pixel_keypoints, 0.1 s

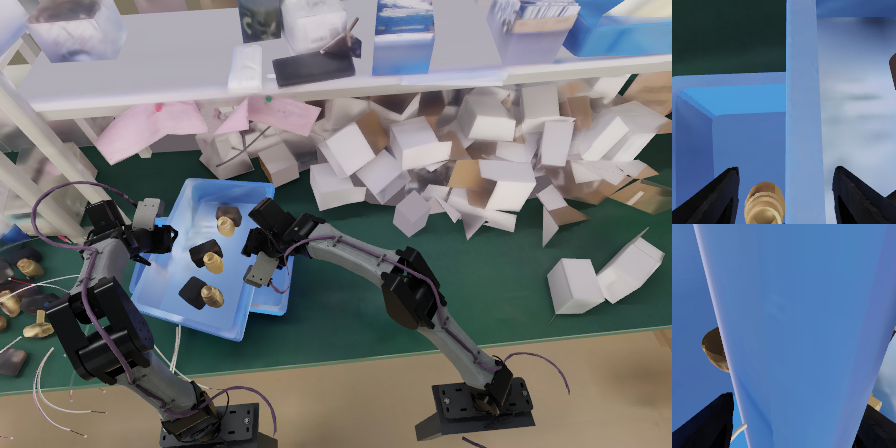R -207 79 942, -61 29 73, -77 -42 -48, 55. L -448 26 969, 12 -13 98, 99 6 -11, 48. Camera 965, -2 -55 -83

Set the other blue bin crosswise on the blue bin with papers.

R443528496433554498406536494 L300527497344516496316512497
